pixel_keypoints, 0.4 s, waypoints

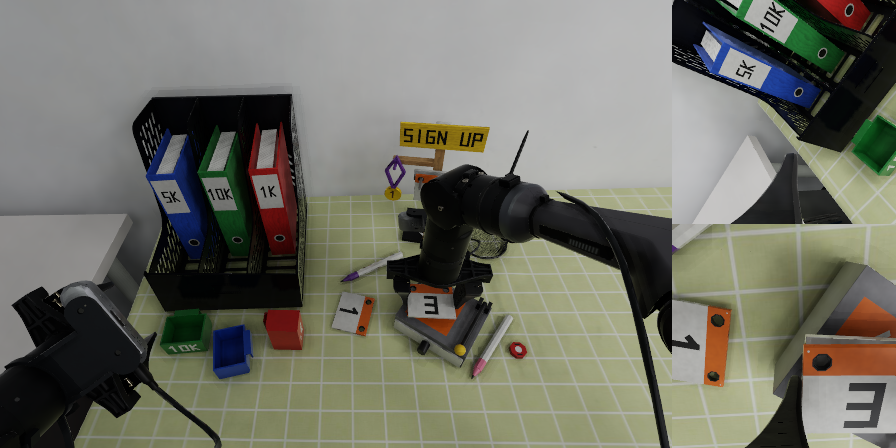R 149 115 593, 5 68 73, 100 3 -9, 72. L -243 106 433, 4 -26 96, 55 81 19, 69. Camera 591, -5 -67 -74

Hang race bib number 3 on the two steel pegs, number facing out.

R607531484567602486623606488 L206744500313680499264595501
